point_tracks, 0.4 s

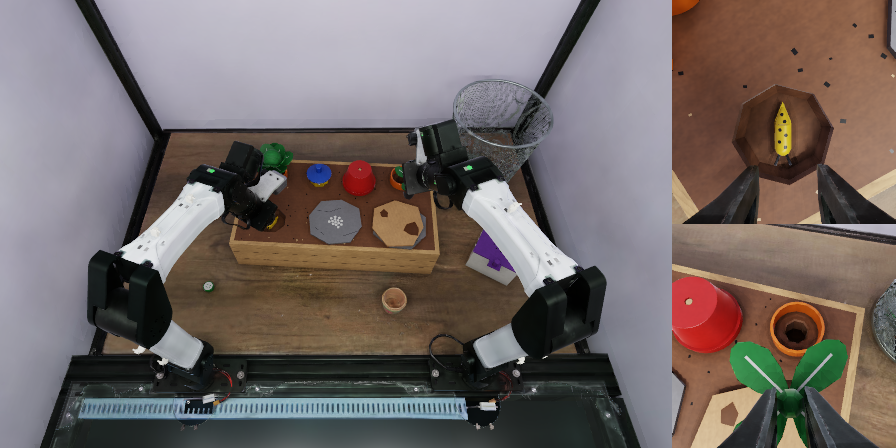R 177 -113 884, -14 -16 98, 98 -19 10, 13. L -167 -17 930, 21 23 95, 83 47 -29, 30. Camera 938, 0 -53 -85
0: (435.6, 175.8, 0.767)
1: (408.0, 174.7, 0.882)
2: (422.3, 172.1, 0.886)
10: (243.0, 202.4, 0.816)
11: (273.4, 221.6, 0.923)
12: (256.8, 211.8, 0.938)

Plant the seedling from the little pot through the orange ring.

0: (437.0, 155.9, 0.782)
1: (407.2, 152.3, 0.894)
2: (420.5, 149.4, 0.898)
10: (243.1, 202.3, 0.816)
11: (273.4, 221.6, 0.923)
12: (256.8, 211.7, 0.938)
